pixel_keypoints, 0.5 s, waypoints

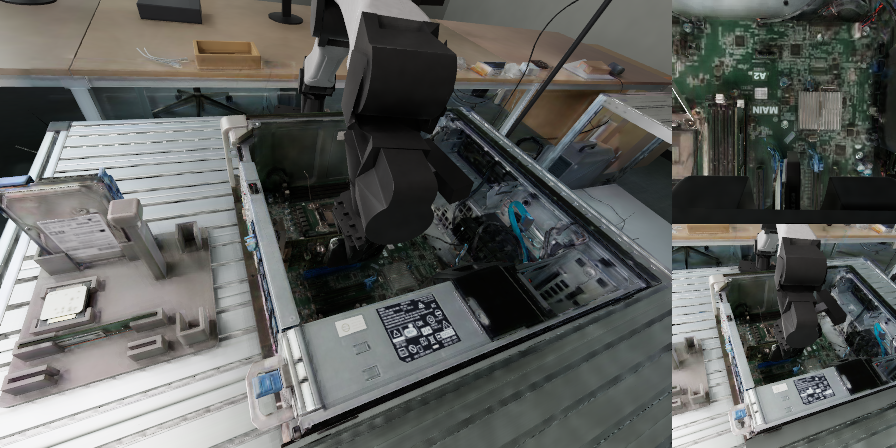R 20 43 415, 13 58 80, 35 73 -59, 13. Camera 410, 16 -65 -74

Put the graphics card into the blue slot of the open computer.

R502480535508542523514558543
